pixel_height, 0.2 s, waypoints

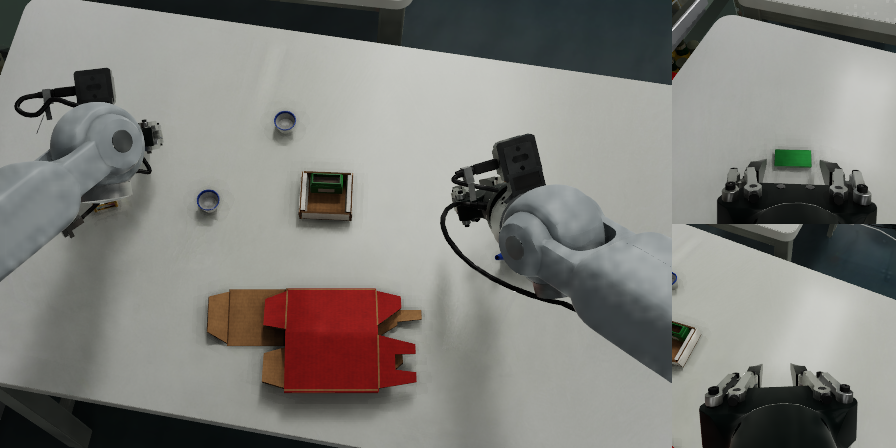R 169 1105 509, -15 82 55, 96 -1 27, 31. L -287 1179 618, -8 87 49, 99 0 16, 60. Camera 1204, 0 92 38, 100 0 0

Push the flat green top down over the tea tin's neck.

R470187099500500500501 L128137019500500500501
